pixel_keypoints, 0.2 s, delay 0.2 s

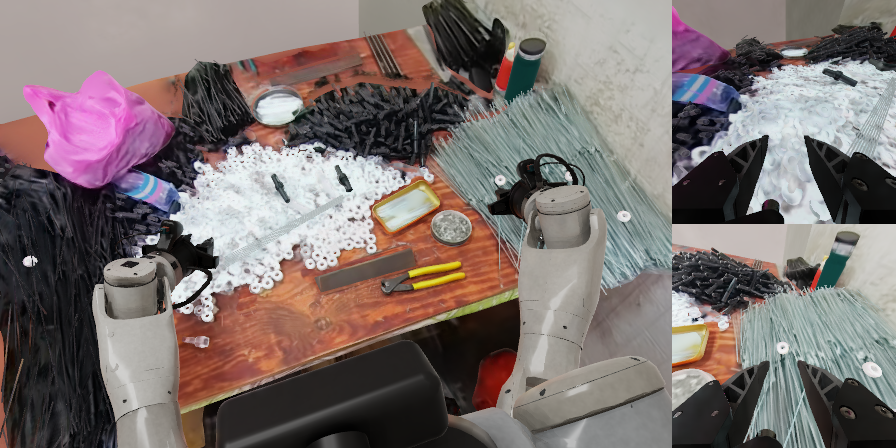R 360 -68 1003, -1 -28 96, 95 -29 -7, 40. L -279 35 1003, 19 -31 93, 98 15 -15, 39. Camera 882, -4 -56 -83

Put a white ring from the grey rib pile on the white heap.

R690460524656445521680434521 L323542453370512458339506459
